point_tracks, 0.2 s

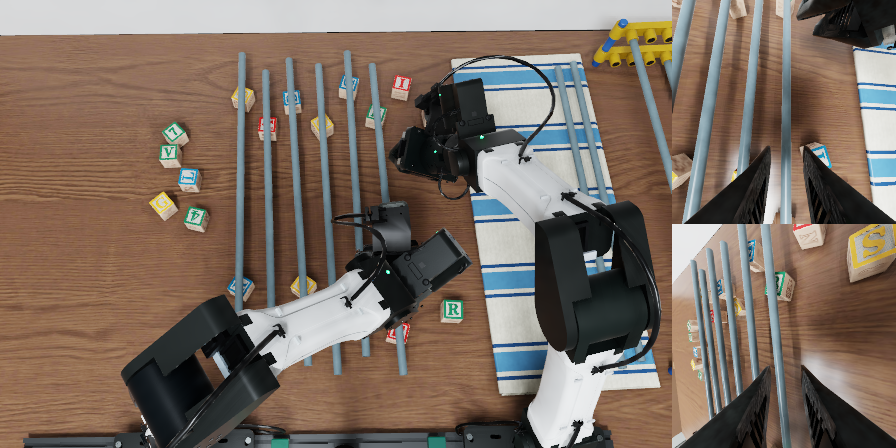R 109 -111 953, -47 -7 88, 86 18 47, 31. L 85 44 887, 6 -25 97, 99 -11 -9, 31. Camera 925, 0 -35 -94
0: (448.3, 154.5, 0.847)
1: (389.2, 153.5, 0.941)
2: (414.0, 160.5, 0.965)
10: (394.0, 279.8, 0.771)
11: (407.8, 250.9, 0.884)
12: (374.4, 254.3, 0.889)

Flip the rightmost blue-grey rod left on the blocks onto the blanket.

0: (445.0, 148.9, 0.841)
1: (384.7, 147.4, 0.933)
2: (410.0, 154.2, 0.959)
10: (393.9, 279.7, 0.771)
11: (407.7, 250.9, 0.884)
12: (374.3, 254.3, 0.889)
